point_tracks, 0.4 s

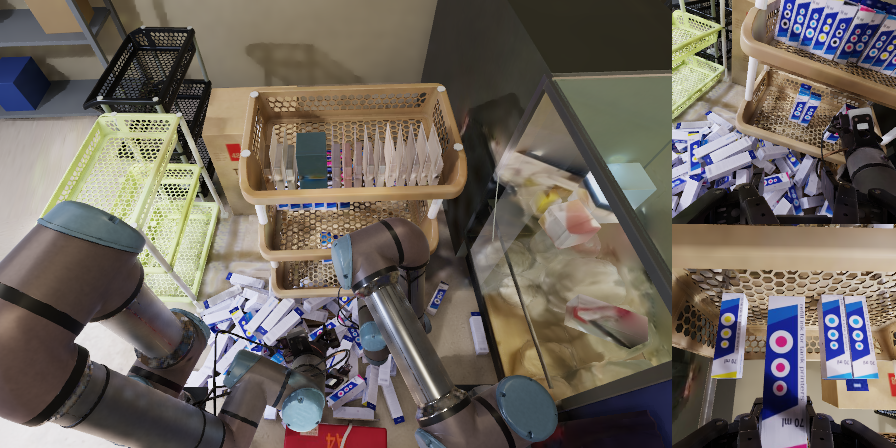R 99 121 1270, -2 -64 76, -100 3 0, 41. L -58 286 992, 1 -18 98, 94 -33 -7, 60. Camera 1028, -1 -56 -83
0: (368.2, 287.5, 1.178)
1: (374.2, 259.6, 1.270)
2: (356.3, 260.2, 1.270)
10: (310.5, 356.8, 0.874)
11: (328.3, 328.0, 0.989)
12: (300.0, 337.5, 0.995)

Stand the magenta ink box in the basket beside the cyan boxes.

0: (367.8, 282.0, 1.211)
1: (368.0, 255.4, 1.303)
2: (362.2, 255.6, 1.303)
10: (310.6, 356.8, 0.874)
11: (328.3, 328.0, 0.989)
12: (300.0, 337.4, 0.995)
